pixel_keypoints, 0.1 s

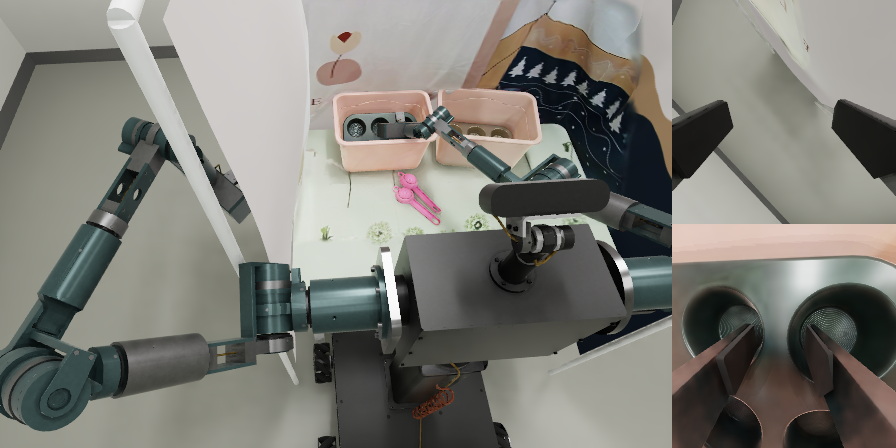R 196 -328 1437, -17 -25 95, 98 -7 16, 40. L -230 -47 886, -2 22 97, 76 64 -13, 80. Camera 1157, 0 -50 -87

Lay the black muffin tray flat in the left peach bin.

R568360500545360499568358501 L378440500409489500376445500
